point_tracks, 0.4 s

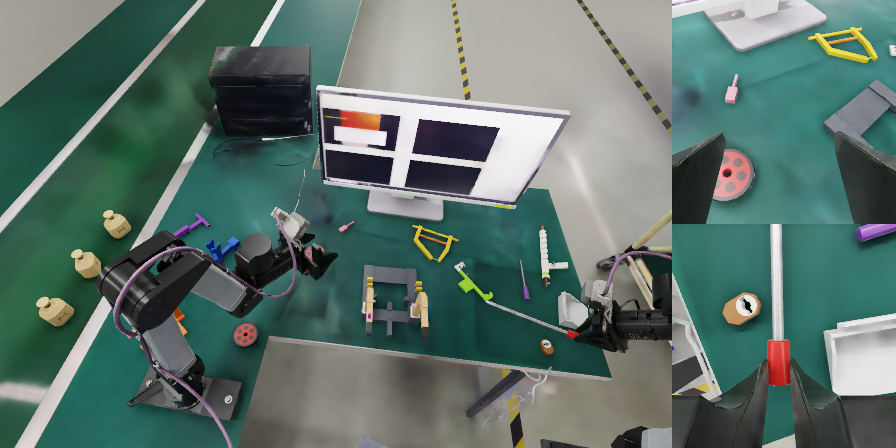R 542 246 835, -62 21 76, 46 -69 56, 16. L -34 51 908, 74 -47 48, 67 51 -54, 81. Camera 869, 0 -61 -79
0: (646.5, 335.7, 0.744)
1: (578.6, 341.5, 0.825)
2: (580.1, 327.8, 0.845)
10: (281.7, 271.4, 0.850)
11: (336.0, 256.9, 0.881)
12: (308.6, 234.3, 0.935)

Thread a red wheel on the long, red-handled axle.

0: (647.9, 334.4, 0.741)
1: (580.0, 336.6, 0.828)
2: (580.9, 328.8, 0.839)
10: (288.3, 279.0, 0.870)
11: (333.8, 256.0, 0.932)
12: (297.8, 240.7, 0.970)
